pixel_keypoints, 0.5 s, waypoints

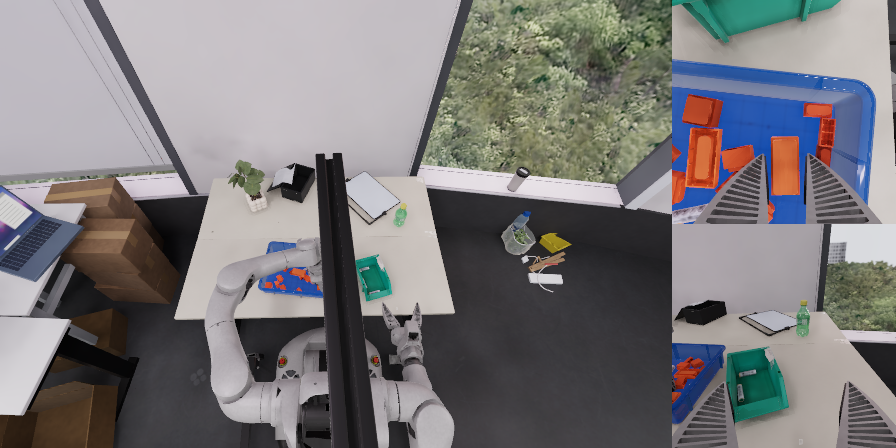R 245 311 1235, 0 -55 83, 100 2 1, 119. L -53 275 1456, 13 57 81, 2 82 -58, 41. Camera 1378, 2 -57 -82

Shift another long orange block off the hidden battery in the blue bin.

R569660500547621500581622500 L484571492488600490488578495
